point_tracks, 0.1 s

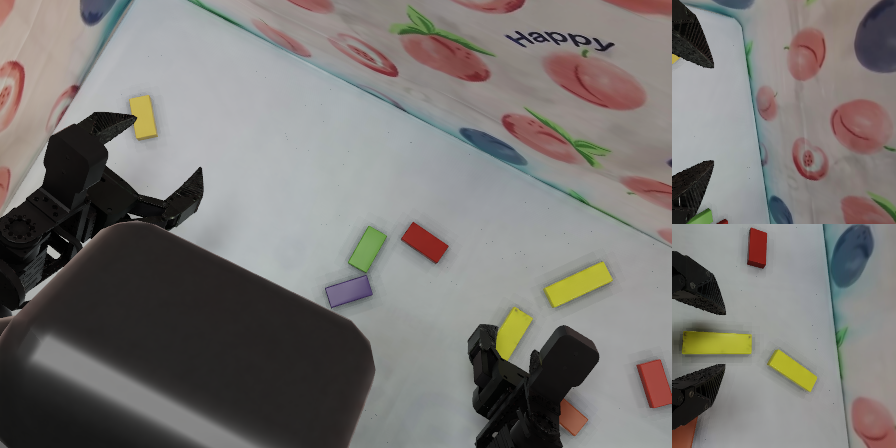R 231 155 1090, 19 -33 92, 85 52 2, 56. L -186 -100 978, 49 -53 69, 79 61 -9, 95. Camera 1168, 0 -17 -99
0: (514.2, 390.8, 0.979)
1: (488.3, 327.9, 1.089)
2: (538.1, 358.2, 1.090)
10: (107.5, 190.0, 0.896)
11: (215.3, 167.8, 0.973)
12: (139.9, 109.0, 0.984)

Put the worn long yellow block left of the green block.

0: (517.1, 387.8, 0.982)
1: (490.3, 327.6, 1.094)
2: (538.4, 358.4, 1.096)
